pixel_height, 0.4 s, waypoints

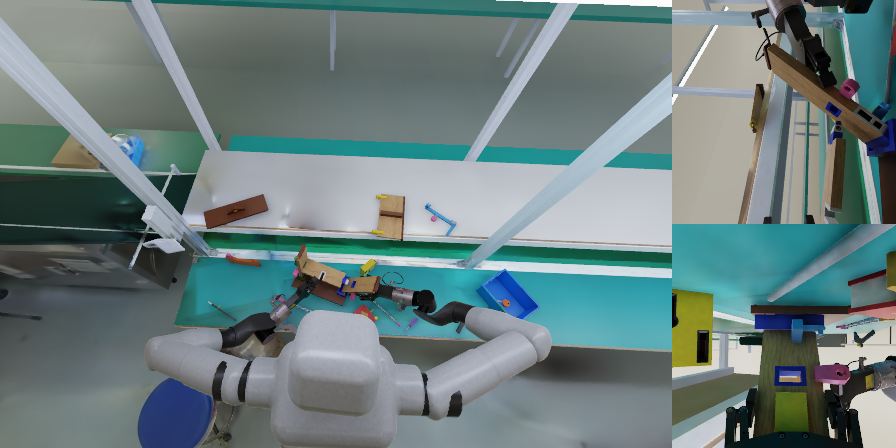R 119 1092 328, -85 40 33, -36 0 -93, 64. L -66 1059 336, 73 -12 68, 14 99 2, 32. Camera 1196, 1 87 49, 100 -2 0

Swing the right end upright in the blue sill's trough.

R362286104500500500459 L318286102500505519501
